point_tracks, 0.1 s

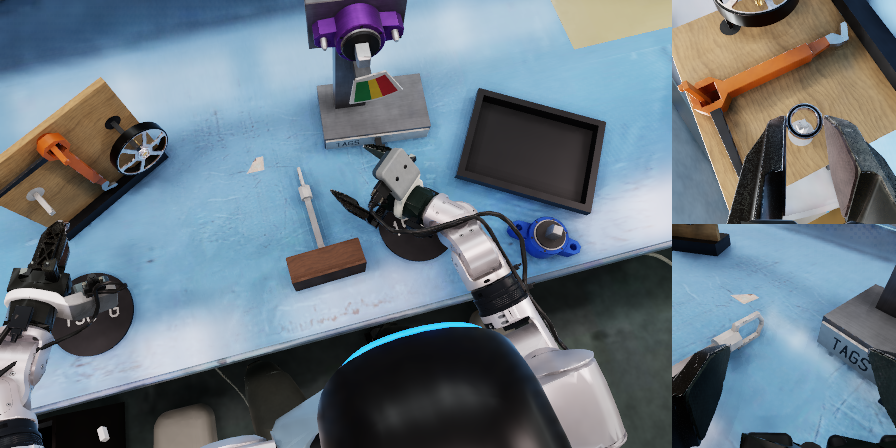R 27 -80 712, -79 -45 42, 56 -80 20, 82. L -362 13 613, -5 -83 55, -33 54 78, 20. Camera 720, 0 -28 -96
0: (421.8, 205.3, 0.661)
1: (334.7, 197.7, 0.702)
2: (371.9, 145.5, 0.722)
10: (30.7, 320.2, 0.546)
11: (61.5, 241.4, 0.628)
12: (57.4, 225.5, 0.597)

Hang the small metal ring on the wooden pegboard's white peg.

10: (28.9, 314.6, 0.548)
11: (59.2, 236.5, 0.629)
12: (56.1, 223.0, 0.604)
